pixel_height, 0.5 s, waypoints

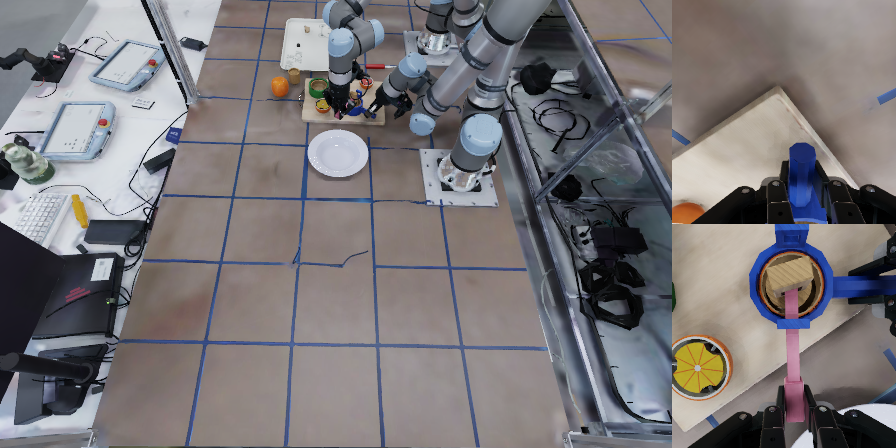R 42 931 980, 3 100 4, 81 0 -59, 16. L 161 957 1021, -35 90 25, -59 0 -81, 21. Camera 1000, 3 88 48, 100 -3 0

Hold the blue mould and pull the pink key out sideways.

R337116069500500500484 L369113042500500500480
